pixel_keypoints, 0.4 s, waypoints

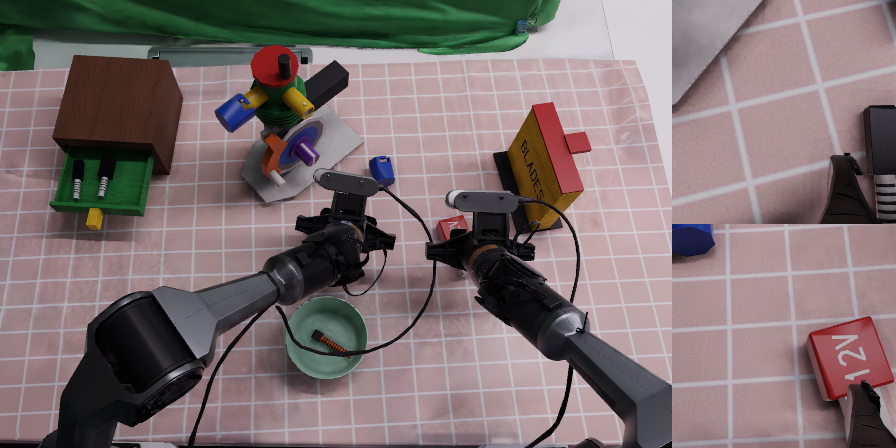R 194 20 887, 0 -22 98, 100 1 0, 30. L 21 -3 947, 10 -19 98, 98 20 -6, 29. Camera 912, 1 -37 -93

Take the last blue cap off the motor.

R577535532559503529588509526 L435505412484477411451447413
